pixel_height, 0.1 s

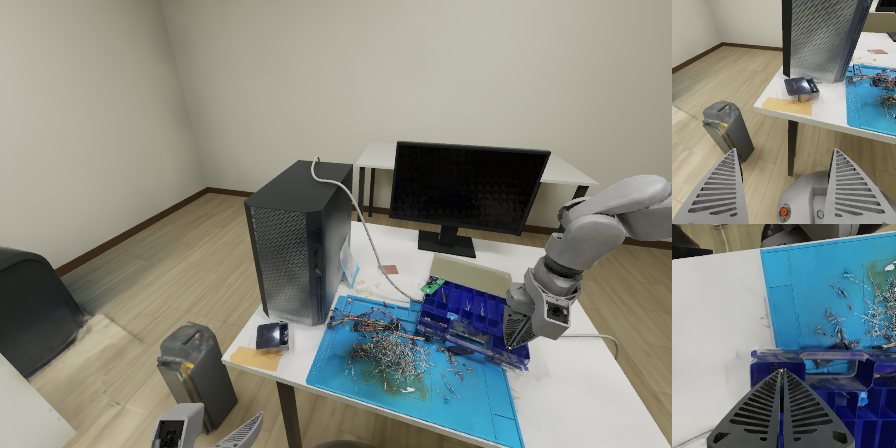R 410 557 418, -1 99 10, -90 -5 42, 1. L -209 574 261, -2 65 76, 100 1 2, 119. Base. Camera 641, 0 50 87, 100 0 0

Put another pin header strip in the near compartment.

R509344073500500500499 L226420067500500500500 B500500500
